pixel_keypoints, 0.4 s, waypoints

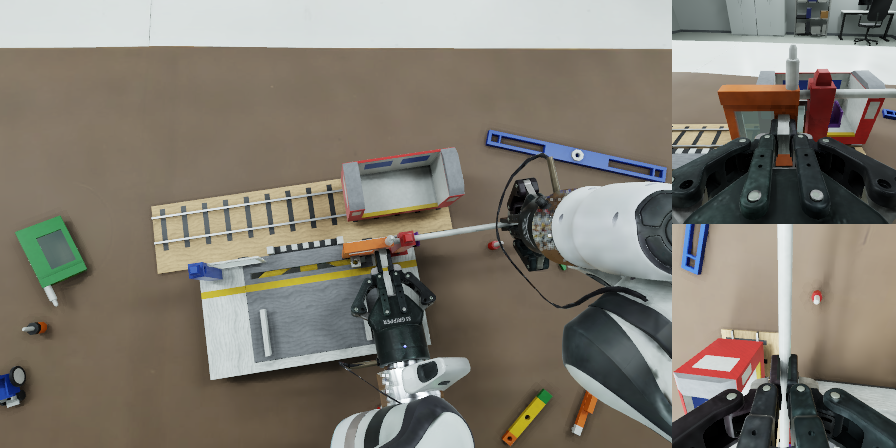R 266 -1 709, -3 -3 100, 15 99 3, 8. L 75 55 738, -14 -90 42, 99 -14 4, 13. Camera 873, 1 -15 -99

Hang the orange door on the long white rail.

R697507486664491488666512488 L561663500552551501540553501
